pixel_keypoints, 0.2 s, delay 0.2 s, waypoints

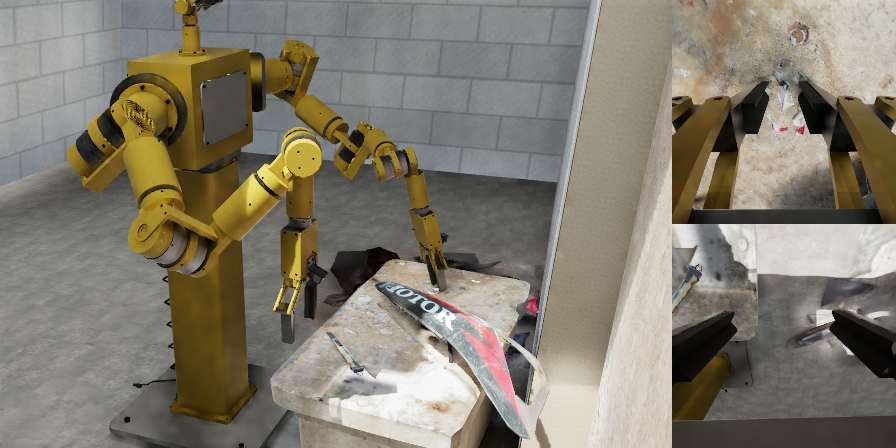R -71 210 1472, -2 94 35, -36 32 -87, 91. L 282 162 2083, 25 88 42, 33 32 -88, 32. Camera 886, 0 -94 -34

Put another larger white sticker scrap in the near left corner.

R464577500475643500452681500 L593533501608595499598582502
